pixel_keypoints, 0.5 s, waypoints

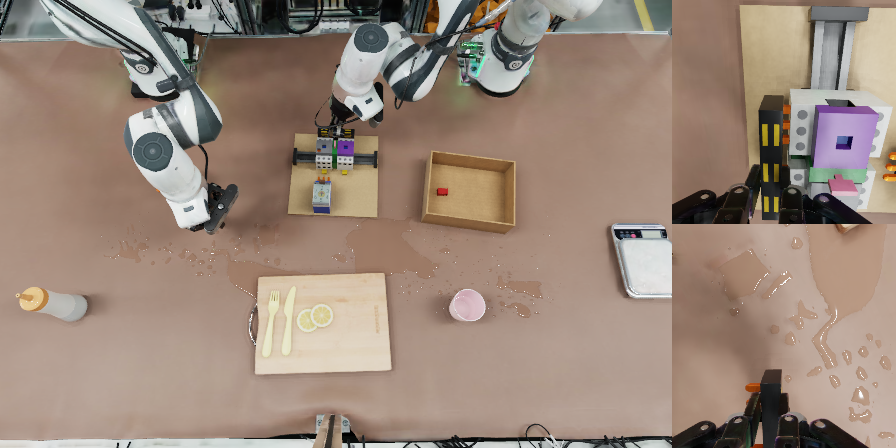R -320 -16 1040, 1 32 95, -42 86 -29, 16. L -11 -262 1130, -23 31 92, -5 94 -33, 17. Camera 1056, -1 -34 -94

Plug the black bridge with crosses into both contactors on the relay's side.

R361465500379486498375496502 L507327498496368500496359496
